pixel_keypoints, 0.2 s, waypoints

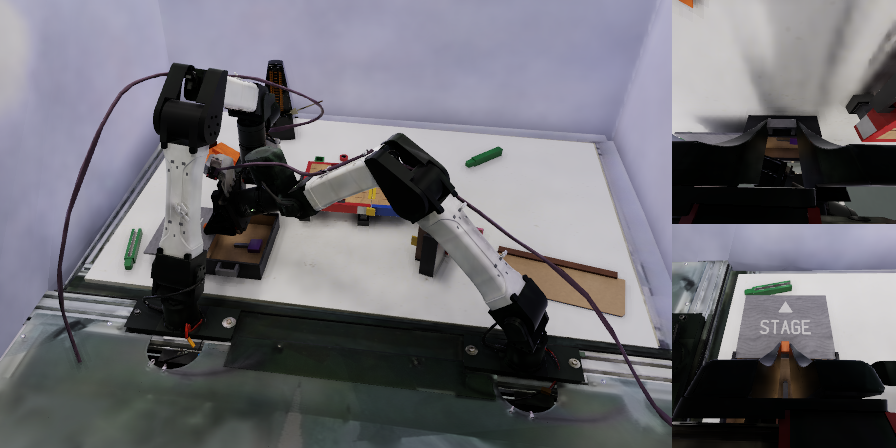R -262 3 1267, -93 17 32, 15 -62 77, 12. L -183 -42 1354, -1 77 63, 99 10 -11, 42. Camera 863, 0 -77 -63

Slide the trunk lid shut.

R441487499388507504390498496 L414403500429473500408470499
